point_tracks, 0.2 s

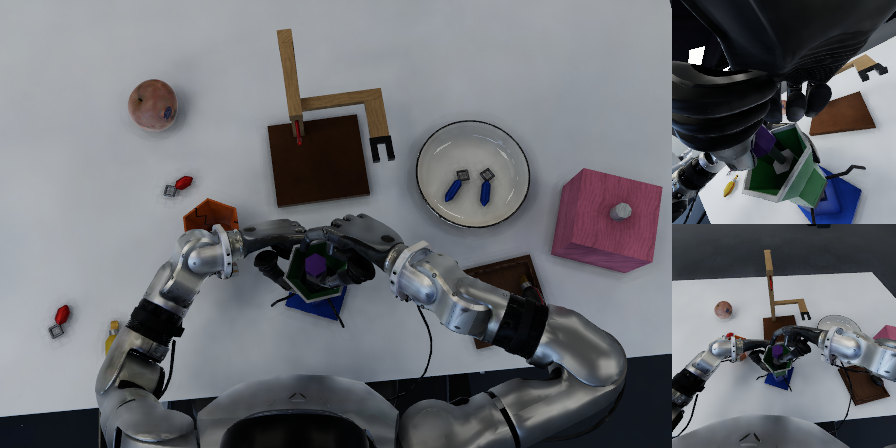R -23 53 797, -62 50 60, 48 85 -22, 41, tips -14 -71 138, -14 -125 135, 0 -77 86, 15 -79 83, 27 -83 74. L -35 72 876, 60 73 32, 72 -67 17, 53, tips -4 65 135, -6 132 132, 6 81 79, 21 84 75, 35 84 71. Camera 956, 0 -26 -97
0: (379.7, 218.0, 0.725)
1: (306.9, 244.8, 0.804)
2: (329.1, 285.9, 0.790)
3: (-0.014, -0.071, 0.138)
4: (-0.014, -0.125, 0.135)
5: (0.000, -0.077, 0.086)
6: (0.015, -0.079, 0.083)
7: (0.027, -0.083, 0.074)
10: (257.3, 212.5, 0.838)
11: (330.1, 257.3, 0.882)
12: (292.8, 292.2, 0.870)
13: (-0.004, 0.065, 0.135)
14: (-0.006, 0.132, 0.132)
15: (0.006, 0.081, 0.079)
16: (0.021, 0.084, 0.075)
17: (0.035, 0.084, 0.071)

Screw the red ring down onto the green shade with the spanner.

0: (371.9, 205.8, 0.728)
1: (304.5, 248.1, 0.804)
2: (338.6, 284.9, 0.791)
4: (-0.014, -0.124, 0.135)
10: (257.3, 212.5, 0.838)
11: (327.7, 259.5, 0.882)
12: (295.2, 289.9, 0.871)
16: (0.021, 0.083, 0.075)
